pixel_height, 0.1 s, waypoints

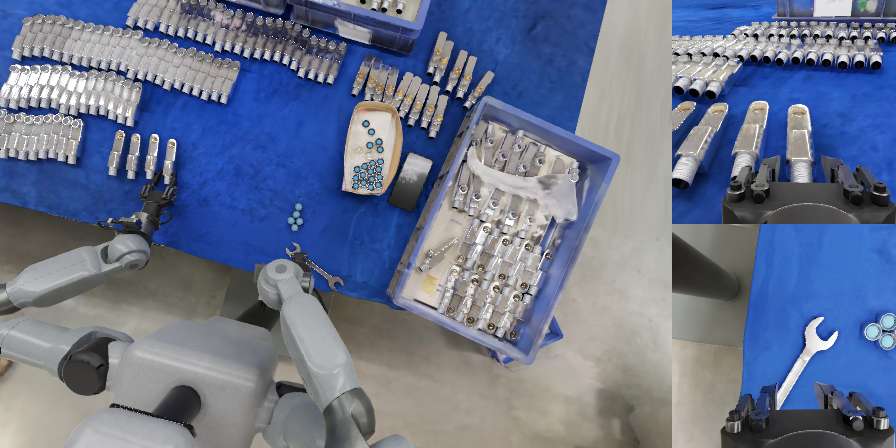R -93 961 -86, 4 100 1, 9 -2 100, 41. L -529 1035 199, 7 50 86, 100 1 -8, 46. Camera 1053, 0 100 4, 100 0 0

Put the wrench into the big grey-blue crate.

R309267090501529506499 L168174018500500499499
